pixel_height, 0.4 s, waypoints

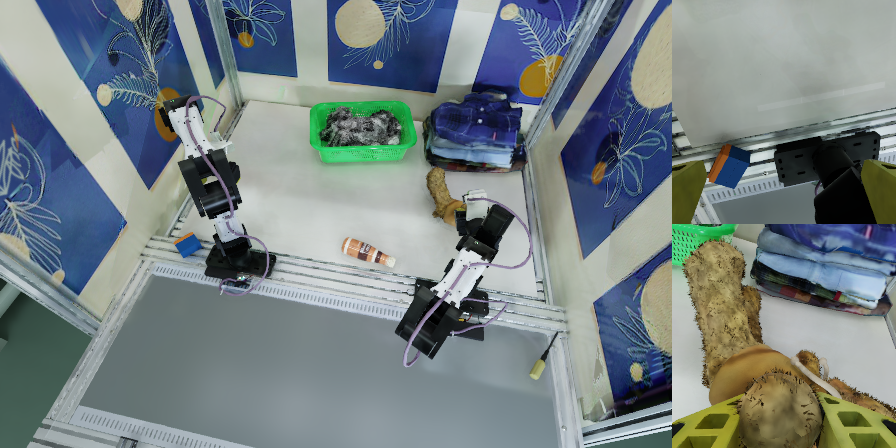R 384 855 679, 6 38 92, 98 -21 2, 33. L -339 787 727, 14 99 0, 93 -13 -33, 91. Camera 981, 0 81 59, 100 0 0

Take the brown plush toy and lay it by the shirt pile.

R465210124503494498467 L189210150486413510501
